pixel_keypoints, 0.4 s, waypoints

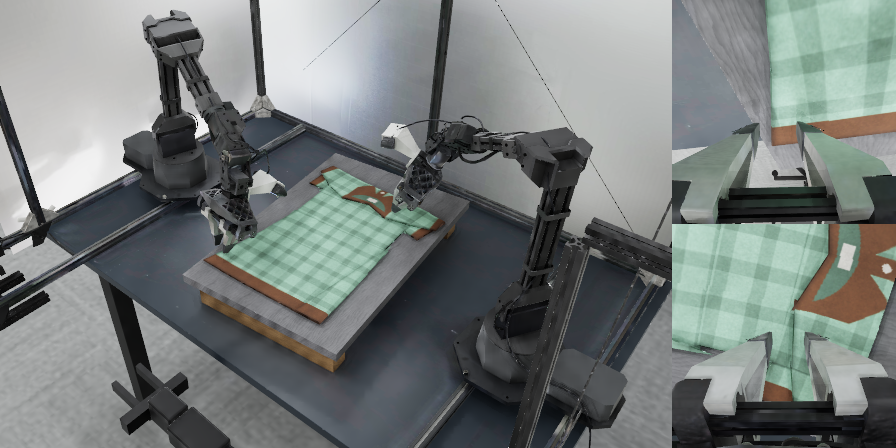R 133 -43 1423, -46 57 68, 38 -56 73, 25. L -240 42 1365, -21 86 47, 65 48 -59, 28. Camera 989, 0 -79 -62

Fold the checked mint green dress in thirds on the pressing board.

R592418500558480498565461502 L393462507391544508381530505
